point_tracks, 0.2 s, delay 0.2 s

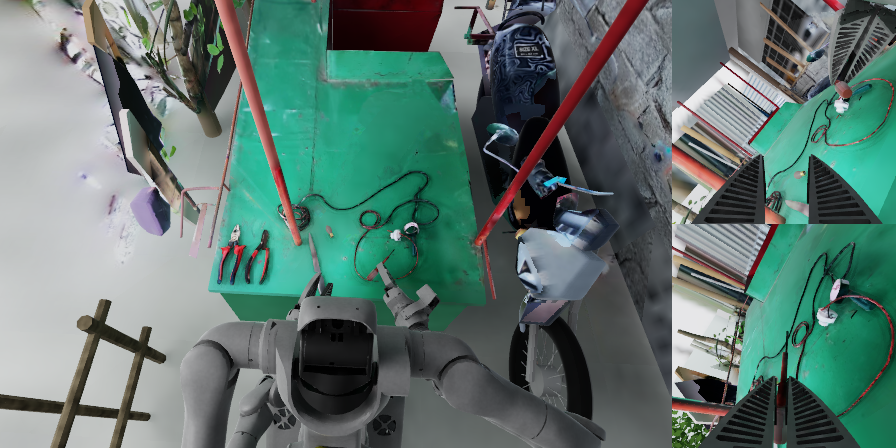R 143 137 1261, -31 -61 73, 51 54 67, 11. L -39 177 1236, 38 -80 46, 58 59 56, 50. Camera 1291, 1 -48 -88
0: (398.6, 296.9, 1.174)
1: (380.0, 265.8, 1.251)
2: (384.4, 270.6, 1.272)
10: (307.1, 318.3, 1.180)
11: (329.9, 288.1, 1.255)
12: (316.3, 276.3, 1.216)

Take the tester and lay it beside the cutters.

0: (386.3, 291.8, 1.183)
1: (368.9, 259.7, 1.253)
2: (371.5, 262.4, 1.268)
10: (316.2, 317.1, 1.184)
11: (339.0, 287.2, 1.258)
12: (326.9, 275.3, 1.213)
